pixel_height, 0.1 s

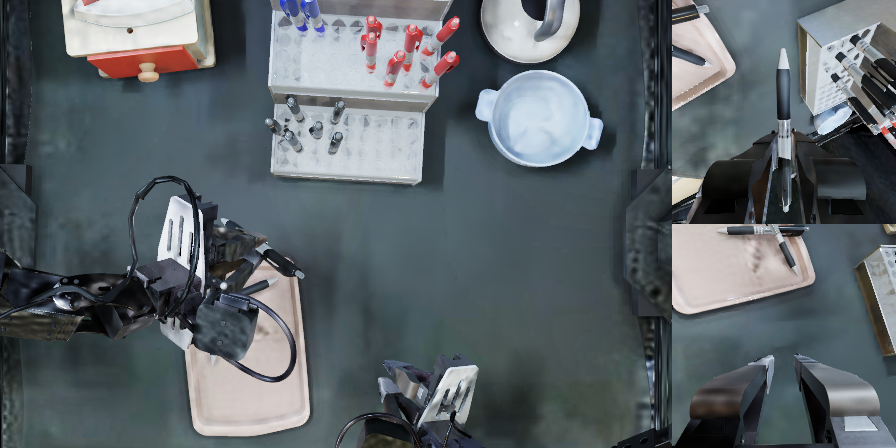R 68 747 -154, -52 74 43, 29 -32 90, 16. L -78 702 -9, 66 72 21, 17 -42 89, 7. Camera 852, 1 100 2, 100 -1 0

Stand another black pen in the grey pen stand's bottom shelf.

R390376105500500500499 L258237160498490482493
